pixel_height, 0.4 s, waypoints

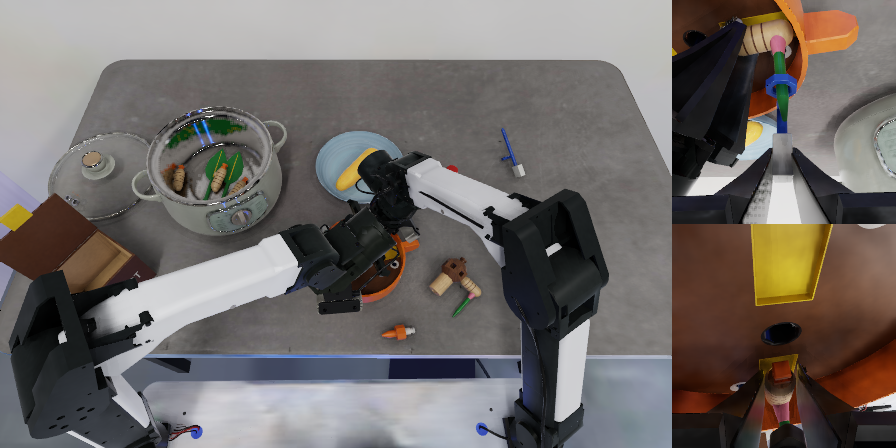R 11 691 293, -53 79 -31, 28 -18 -94, 18. L -19 610 306, -5 77 64, -100 0 -8, 12. Camera 739, 0 88 47, 100 0 0

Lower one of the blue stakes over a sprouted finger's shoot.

R343261048500500500482 L326239118500499500488
